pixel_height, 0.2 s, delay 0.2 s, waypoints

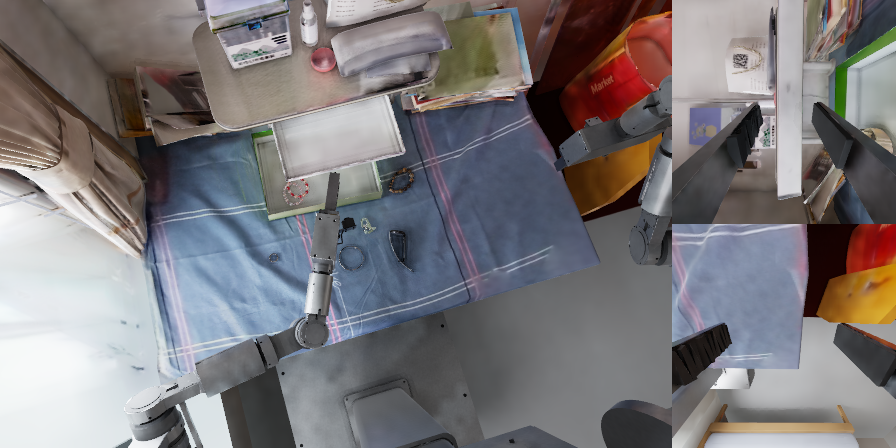R 518 997 345, 1 100 0, 95 -1 30, 96. L 1 975 283, 13 0 99, 0 100 0, 46. Camera 1198, 0 98 20, 100 0 0

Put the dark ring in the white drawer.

L335185224500500500499
